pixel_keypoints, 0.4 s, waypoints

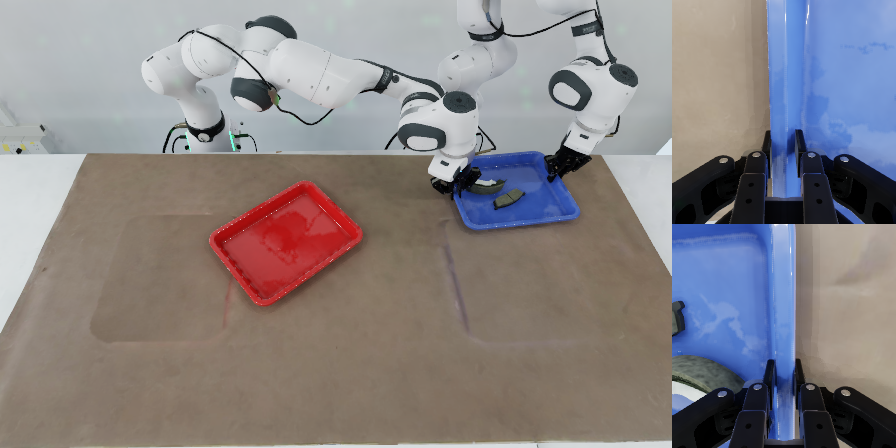R 340 -85 1150, 22 53 82, -97 23 11, 18. L 647 -139 1193, -3 58 81, -99 10 -10, 21. Camera 897, 2 -58 -81

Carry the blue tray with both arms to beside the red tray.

R619413492622453493615456491 L738384497714429498720428496
